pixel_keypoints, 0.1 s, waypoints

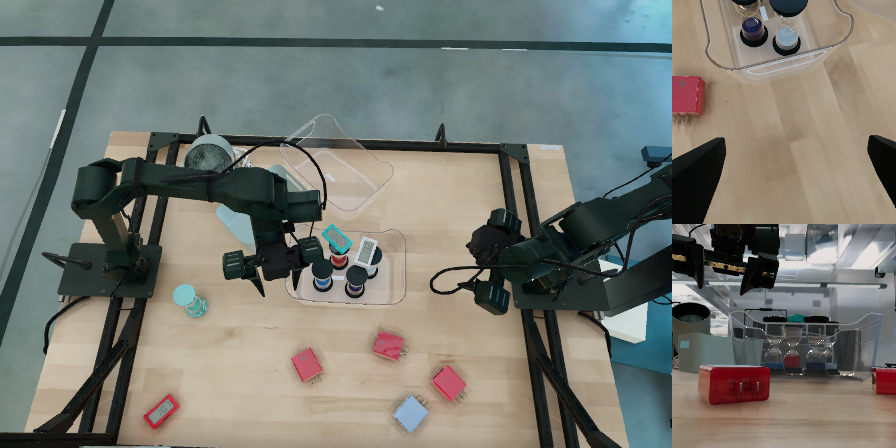R 252 79 859, -53 20 82, 31 -86 41, 79. L -114 126 894, 8 88 48, 97 -18 16, 58. Camera 1014, 1 -42 -91

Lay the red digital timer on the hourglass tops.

R686548500626599498636526502 L409566495425647483389641495
